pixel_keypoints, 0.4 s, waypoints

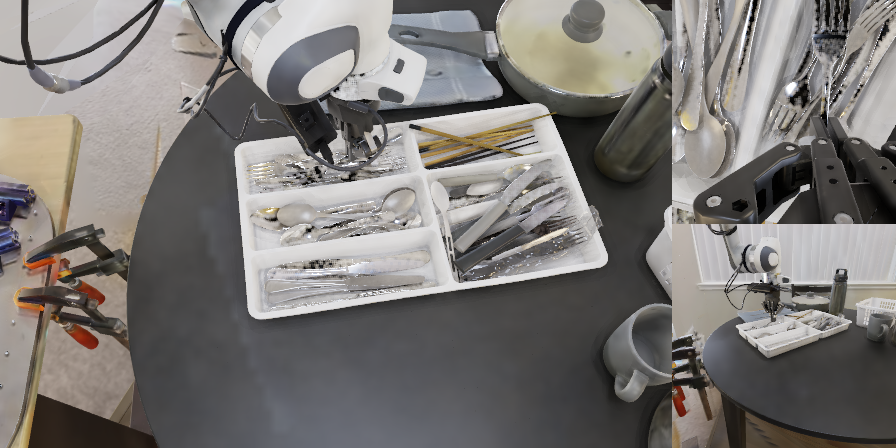R 27 -112 855, 4 45 89, -45 -79 42, 7. Camera 766, -2 -45 -89

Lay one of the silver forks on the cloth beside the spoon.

R476202372483311389479295388
